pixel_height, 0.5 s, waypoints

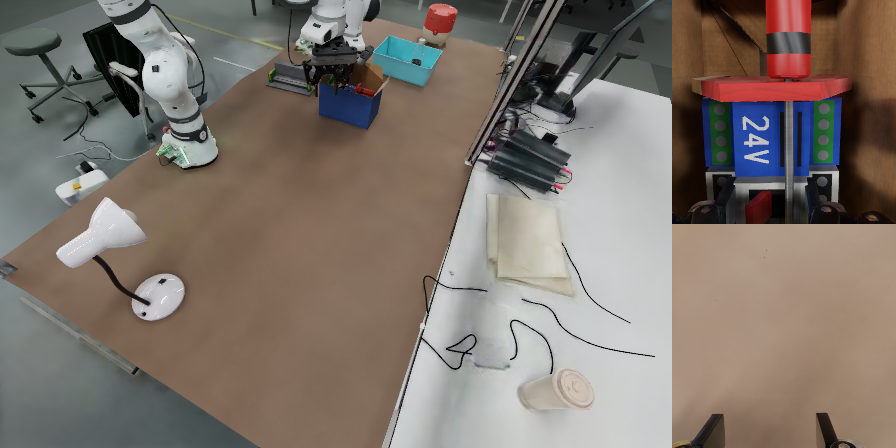R 1 531 888, 0 100 0, -97 0 -25, 60. L 79 726 1271, -2 100 -4, -40 -5 -92, 45. Camera 858, 5 81 58, 100 -6 0

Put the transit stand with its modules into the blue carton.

R326092328500500500499 L343091110500500500460
